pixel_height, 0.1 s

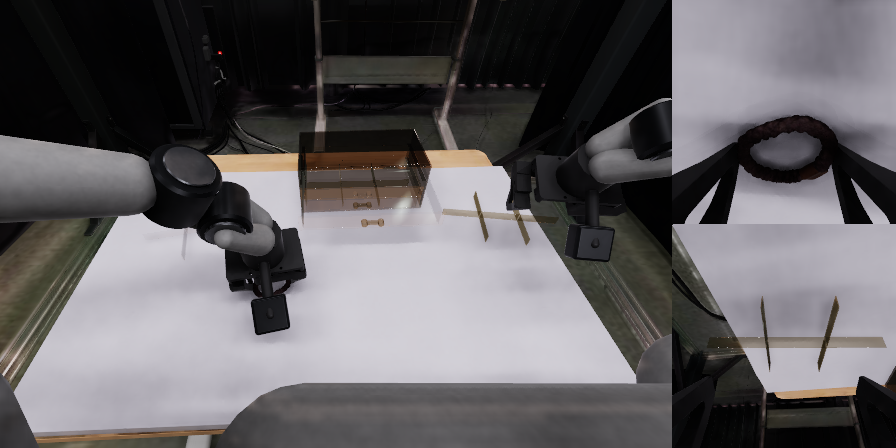R 321 350 378, 5 91 40, -99 0 11, 90. L -100 441 301, -4 98 17, -97 0 -22, 59. Base. Camera 475, 0 72 69, 100 -1 0

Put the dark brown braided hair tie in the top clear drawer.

R541206125500500500501 L269278052496500500494 B500500500
